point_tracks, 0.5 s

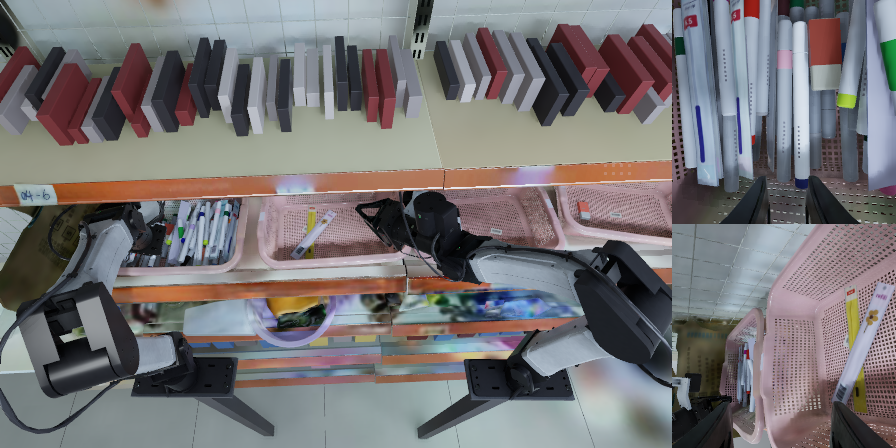R 66 -20 846, -72 -31 62, 42 51 75, 46. L -439 41 892, -30 17 94, 94 20 26, 19. Camera 867, -1 -55 -84
0: (412.9, 232.6, 0.772)
1: (360.6, 206.4, 0.822)
2: (371.7, 222.4, 0.871)
10: (134.5, 234.1, 0.780)
11: (153.4, 243.6, 0.898)
12: (134.9, 240.3, 0.887)

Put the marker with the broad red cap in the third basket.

0: (412.9, 232.6, 0.772)
1: (360.5, 206.3, 0.821)
2: (371.7, 222.4, 0.871)
10: (144.0, 233.2, 0.816)
11: (145.7, 245.9, 0.922)
12: (127.4, 241.0, 0.904)
